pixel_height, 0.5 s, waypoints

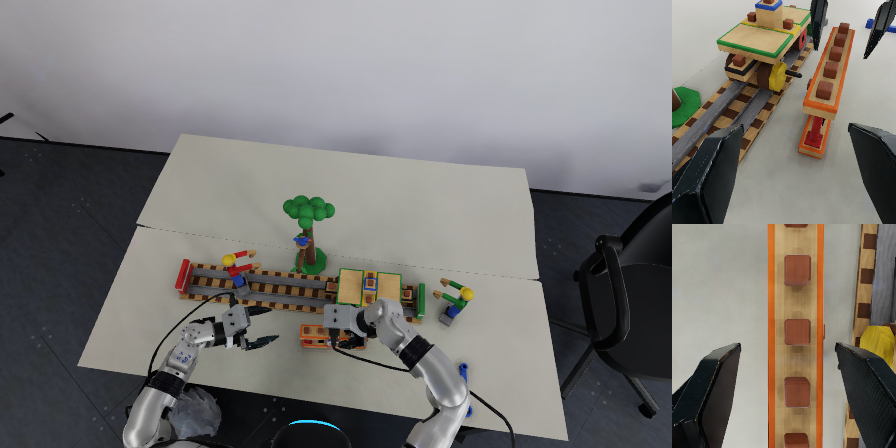R 25 966 257, -50 87 0, 3 1 100, 53. L -135 938 269, 89 34 29, 31 -1 -95, 60. Camera 1073, 1 87 49, 100 -1 0

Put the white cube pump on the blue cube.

R335331098501500500499 L270323136500500500501
